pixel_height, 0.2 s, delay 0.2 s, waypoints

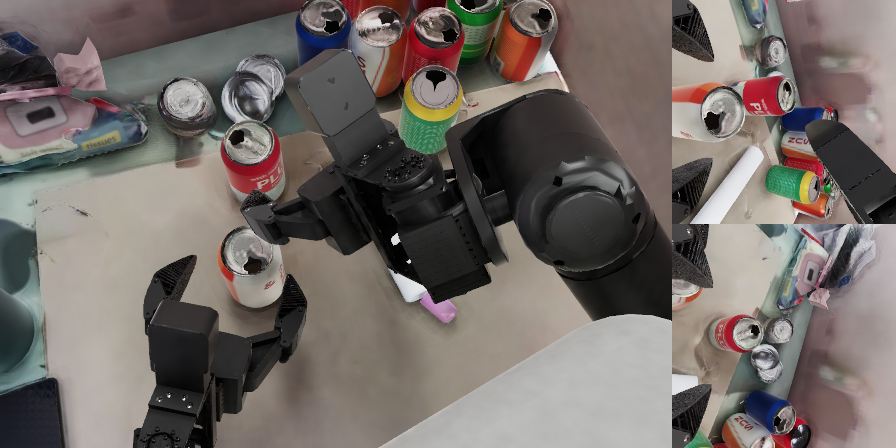R -39 692 317, -42 73 54, 79 0 61, 92. L -94 777 247, 17 46 87, 98 1 -20, 92. Camera 885, 0 94 35, 100 0 0

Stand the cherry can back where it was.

R295163194500500499499 L236270150498490500500
